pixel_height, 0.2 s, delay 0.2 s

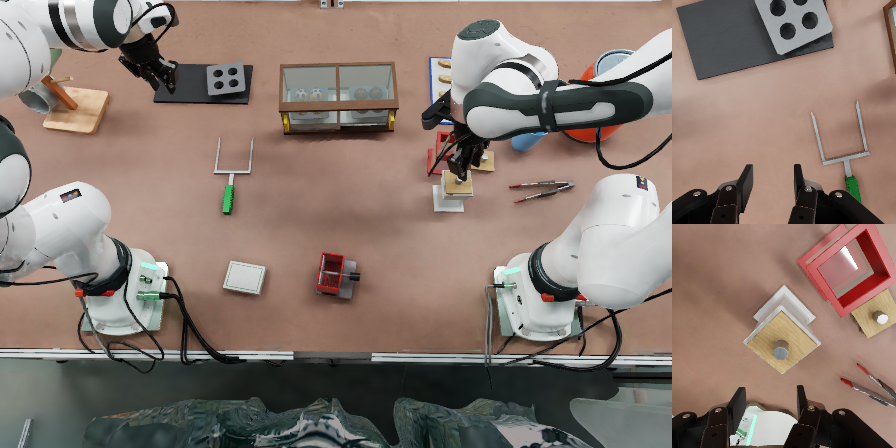R 313 841 457, 22 94 -25, 70 3 71, 50. L -434 793 666, 0 100 0, 96 0 -26, 41. Camera 1034, -1 93 36, 100 1 0

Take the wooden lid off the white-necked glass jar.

R468172179501503497499 L163087241500500500499
